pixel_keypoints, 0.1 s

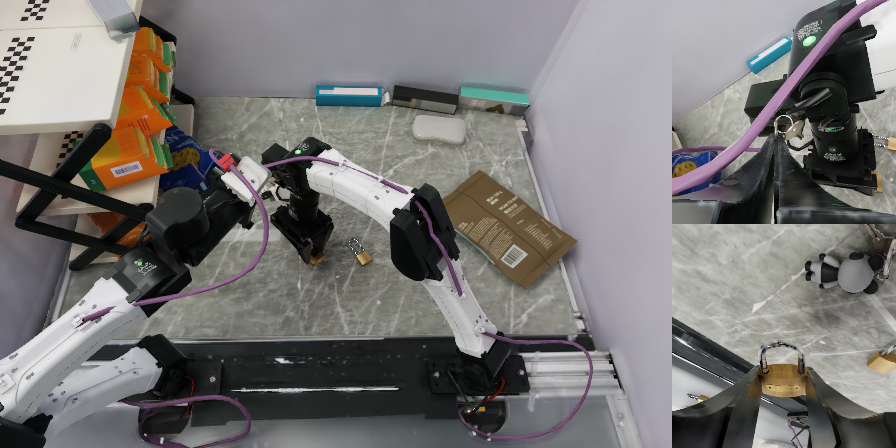R -55 57 966, -13 65 75, 69 -49 54, 37. L -129 -76 770, 53 -68 50, 79 61 0, 1. Camera 943, 4 -51 -86

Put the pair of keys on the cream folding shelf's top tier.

R453521505452567528459559505 L358480457409409465401403468
